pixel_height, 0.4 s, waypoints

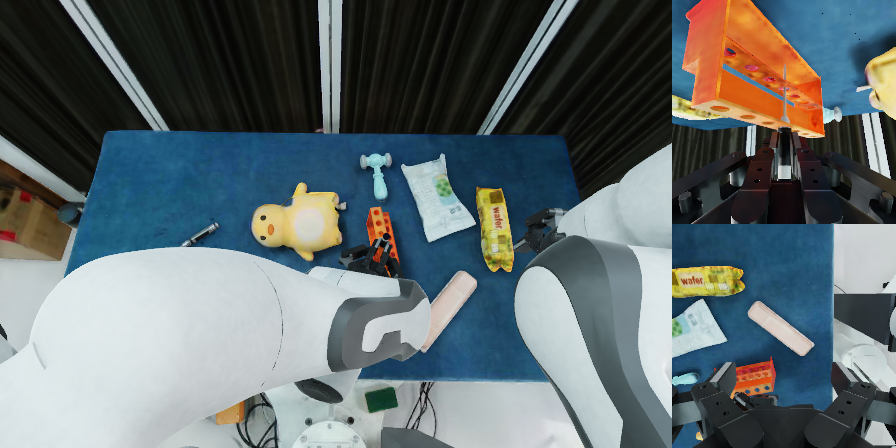R 271 516 136, 0 100 3, -8 3 -100, 85. L 102 720 254, 36 50 79, -91 -1 41, 11. Camera 834, 2 92 39, 100 -2 0

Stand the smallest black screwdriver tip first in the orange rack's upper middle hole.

L381248113499500500520
